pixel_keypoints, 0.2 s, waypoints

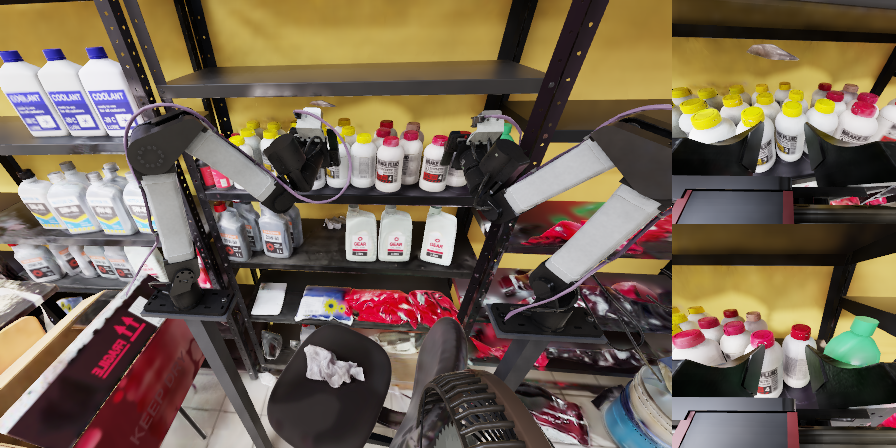R 330 -215 769, 2 -83 56, 100 -1 -6, 64. L -32 -220 787, 23 -78 58, 97 11 -23, 64. Camera 443, -3 -81 -59

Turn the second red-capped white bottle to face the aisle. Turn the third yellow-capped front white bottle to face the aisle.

R642426505613377499647376503 L484424509511380510479378509
